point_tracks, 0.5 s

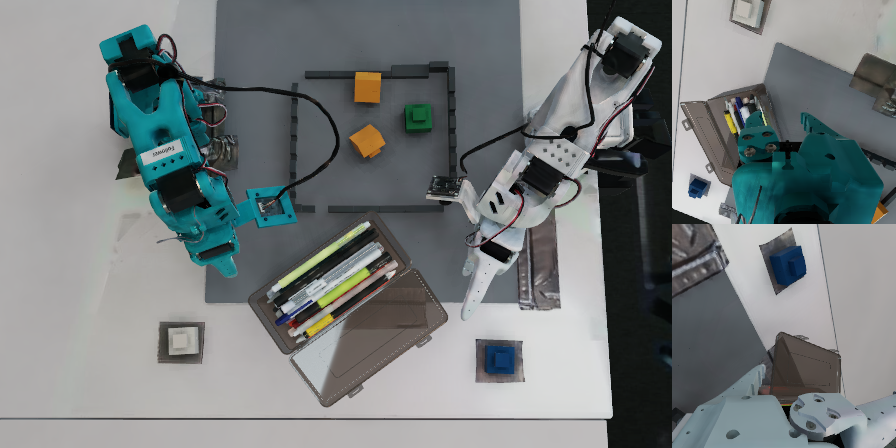R 145 61 779, -33 65 68, -33 60 -73, 93. L -120 29 752, 8 31 95, -34 -89 32, 35. Camera 863, -4 -16 -99
0: (520.3, 207.0, 0.697)
1: (474.5, 247.2, 0.820)
2: (454.9, 313.6, 0.737)
10: (195.2, 215.6, 0.638)
11: (218.1, 228.5, 0.761)
12: (232.6, 274.3, 0.743)

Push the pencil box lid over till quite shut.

0: (516.7, 200.4, 0.730)
1: (466.7, 257.2, 0.847)
2: (445.8, 310.0, 0.732)
10: (167.9, 209.4, 0.643)
11: (194.8, 218.6, 0.767)
12: (205.1, 274.2, 0.747)
